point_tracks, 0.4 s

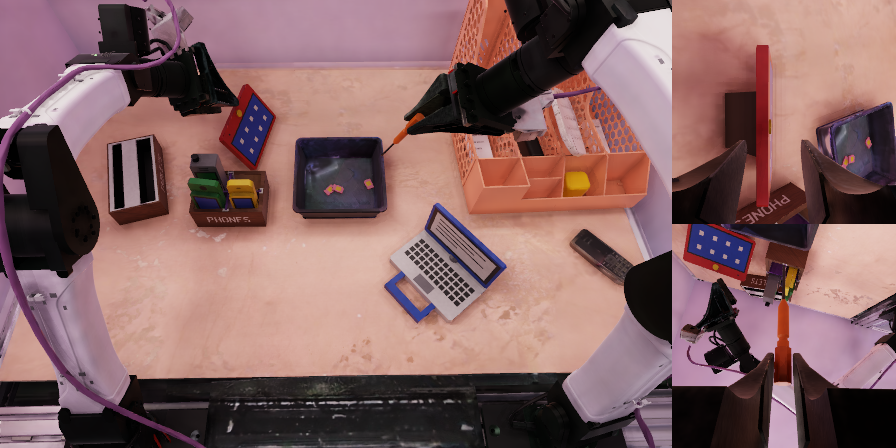R 113 -137 564, -53 26 81, 9 96 -25, 13. L -212 -229 783, 50 -24 83, 84 -10 -53, 44. Camera 701, 0 -48 -88
0: (493.5, 73.1, 0.467)
1: (417.9, 111.4, 0.568)
2: (421.2, 133.3, 0.560)
10: (168.9, 101.3, 0.683)
11: (234.5, 96.7, 0.766)
12: (210.5, 105.5, 0.800)

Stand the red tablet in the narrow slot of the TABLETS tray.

0: (493.6, 73.1, 0.467)
1: (418.5, 115.5, 0.567)
2: (420.6, 128.9, 0.562)
10: (181.2, 109.1, 0.713)
11: (243.1, 104.3, 0.795)
12: (219.5, 112.2, 0.830)
